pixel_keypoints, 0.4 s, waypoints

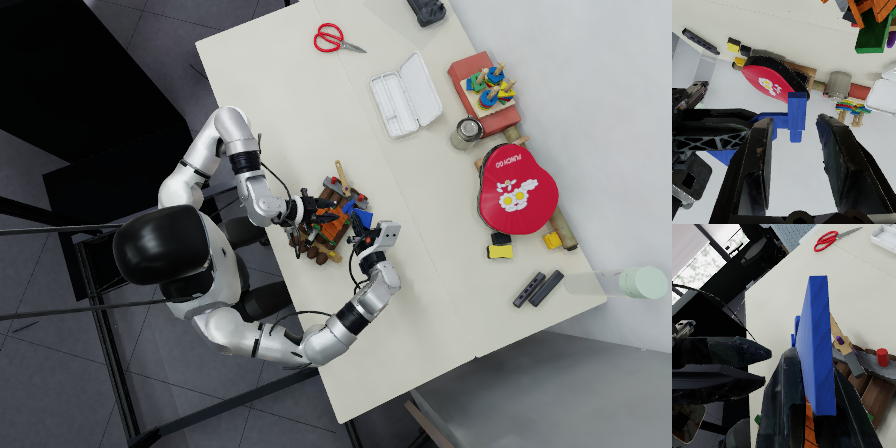R 45 -21 854, -34 -84 42, 81 -3 59, 4. L -6 -30 865, 81 -2 58, -32 -85 42, 28. Camera 1040, 0 -19 -98

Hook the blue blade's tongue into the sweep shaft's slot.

R539556500516487502523487498 L464479521505469518511491522
